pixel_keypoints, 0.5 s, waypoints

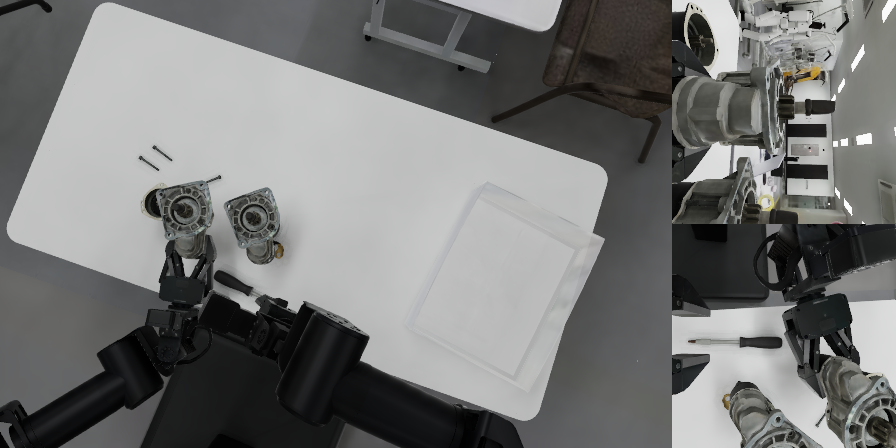R -135 158 939, -35 -8 93, 44 -90 8, 32. L -270 27 1020, 13 -99 10, 99 13 -1, 48. Camera 1156, 0 -10 -99

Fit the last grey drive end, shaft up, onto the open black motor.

R447640643428634628438603627 L349616500364522500352520500
